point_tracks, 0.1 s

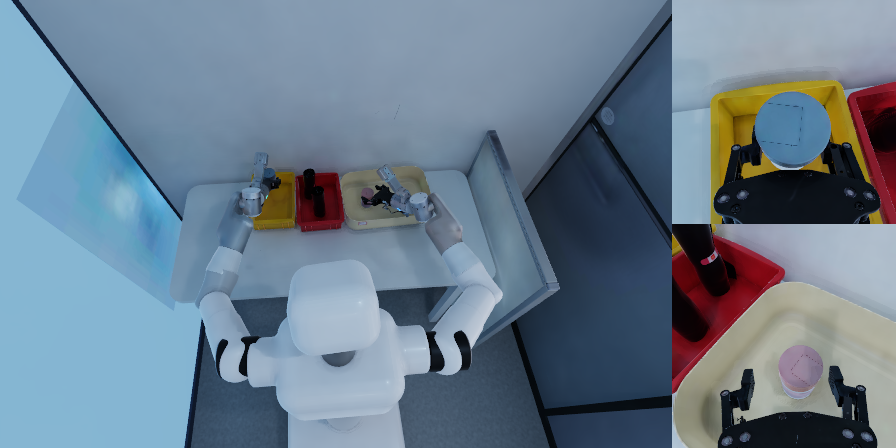R 137 -117 1344, -56 -26 79, 74 -59 33, 70. L -257 -171 1360, 6 -40 91, 100 5 -4, 48. Camera 1220, -2 -51 -86
0: (393.2, 199.9, 1.250)
1: (363.4, 200.3, 1.329)
2: (379.8, 187.2, 1.359)
10: (262.3, 189.6, 1.250)
11: (278.7, 180.4, 1.358)
12: (261.5, 179.6, 1.361)

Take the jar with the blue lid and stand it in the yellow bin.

0: (393.5, 200.0, 1.253)
1: (364.1, 200.0, 1.335)
2: (380.9, 187.4, 1.364)
10: (262.9, 187.5, 1.254)
11: (277.0, 177.9, 1.362)
12: (263.1, 177.6, 1.364)
